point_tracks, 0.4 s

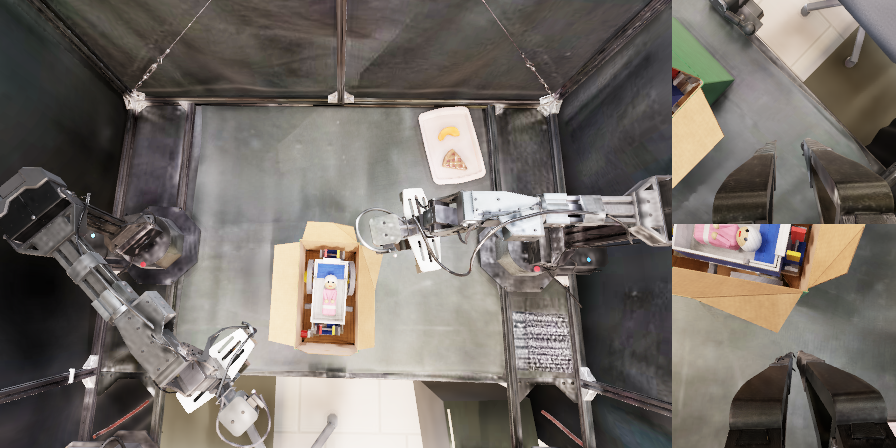R 119 33 756, -37 27 89, -17 -96 21, 0. L -183 278 722, 20 40 90, -70 70 -15, 18. Camera 987, -1 -21 -98
0: (429.8, 224.6, 0.649)
1: (395.7, 245.1, 0.754)
2: (393.7, 235.5, 0.758)
10: (209.7, 364.5, 0.615)
11: (234.0, 375.6, 0.719)
12: (248.4, 360.8, 0.725)

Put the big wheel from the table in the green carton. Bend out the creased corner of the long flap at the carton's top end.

0: (411.4, 239.6, 0.695)
1: (382.5, 256.7, 0.801)
2: (380.5, 247.6, 0.805)
10: (211.7, 365.4, 0.618)
11: (235.2, 375.7, 0.724)
12: (249.6, 360.9, 0.729)
